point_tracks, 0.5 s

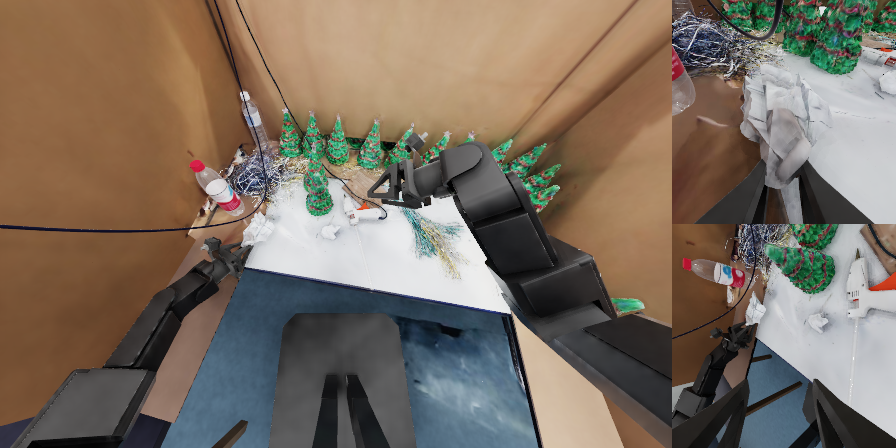R 97 -62 420, -70 17 69, 71 17 68, 52. L -283 69 600, 46 -56 69, 89 37 -29, 22. Base. Camera 589, 0 -50 -87
0: (437.1, 177.8, 0.337)
1: (369.9, 191.7, 0.395)
2: (388.0, 200.4, 0.445)
10: (213.2, 273.3, 0.516)
11: (252.4, 248.1, 0.594)
12: (242.6, 242.9, 0.606)
base: (0.000, 0.000, 0.000)

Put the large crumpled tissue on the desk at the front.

0: (437.0, 177.7, 0.337)
1: (369.8, 191.5, 0.395)
2: (388.0, 200.3, 0.445)
10: (234.9, 270.0, 0.510)
11: (271.2, 246.5, 0.594)
12: (261.8, 241.6, 0.604)
